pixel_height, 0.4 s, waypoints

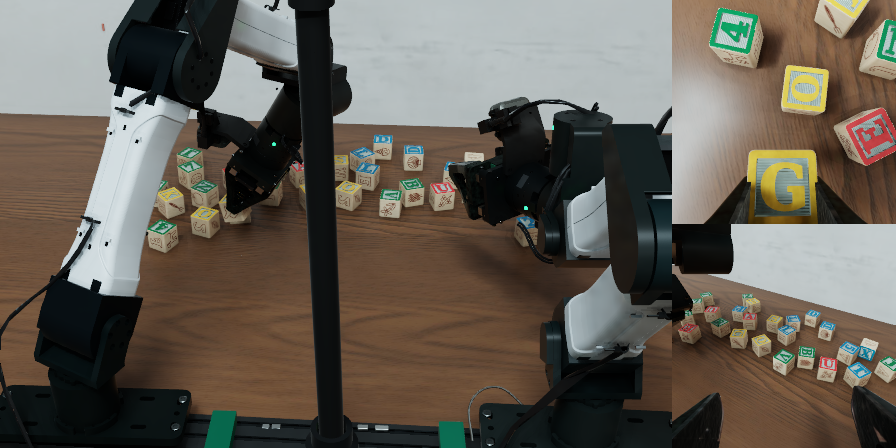R 173 504 898, -44 18 88, 88 -8 46, 67. L -131 621 1004, -48 87 11, 31 5 95, 30. Camera 695, 0 55 84, 100 0 0

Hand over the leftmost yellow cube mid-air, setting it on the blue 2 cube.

R480165190500500500499 L256179107492499454489
